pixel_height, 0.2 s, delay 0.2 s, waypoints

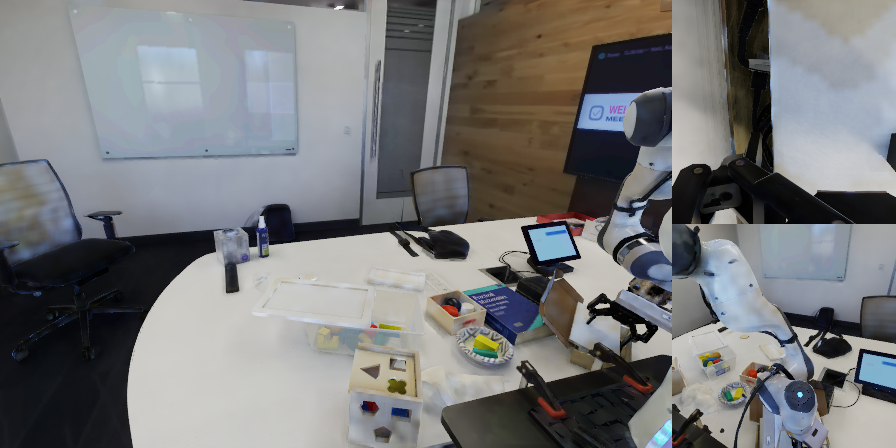R 805 626 791, -23 95 20, -71 -30 63, 88. Camera 670, 1 35 94, 100 -2 0

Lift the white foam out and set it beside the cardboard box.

R600330052520500523499
